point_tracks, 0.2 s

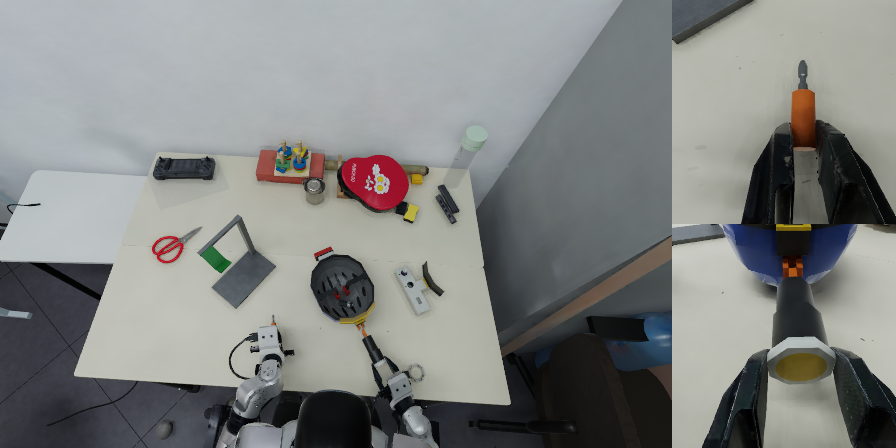R 118 373 942, -44 -61 66, 89 -39 23, 36. L -175 308 997, -10 -40 91, 99 -11 5, 13. Camera 1061, 2 -49 -87
0: (405.9, 406.6, 0.863)
1: (371.3, 368.8, 0.936)
2: (389.3, 358.8, 0.949)
10: (270.8, 365.6, 0.888)
11: (279.8, 332.4, 0.998)
12: (268.0, 333.9, 0.996)

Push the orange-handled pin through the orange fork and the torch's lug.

0: (405.9, 406.4, 0.863)
1: (373.2, 367.6, 0.938)
2: (387.5, 359.6, 0.948)
10: (268.7, 366.3, 0.881)
11: (282.9, 333.0, 0.989)
12: (275.8, 332.5, 0.990)
